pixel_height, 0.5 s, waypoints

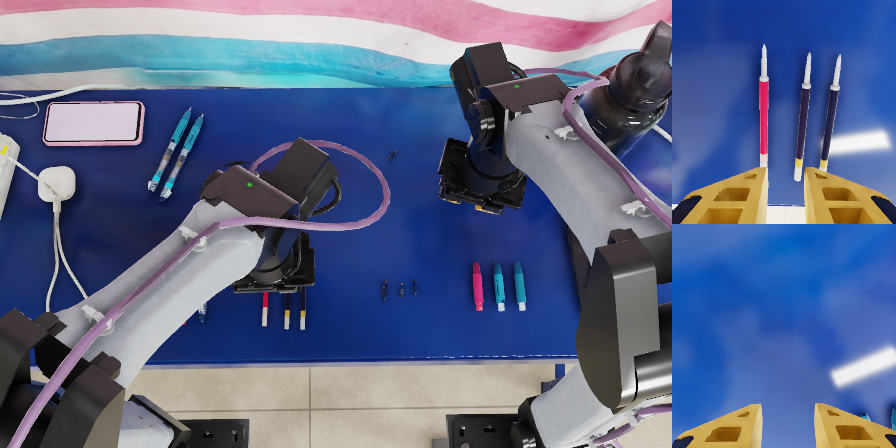R 180 781 310, -1 100 3, 96 2 -28, 23. L -68 782 204, 0 100 2, 100 0 3, 14. Camera 847, 1 94 33, 100 -1 0

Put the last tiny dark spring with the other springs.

R427164058497518500501 L228279064498503501499
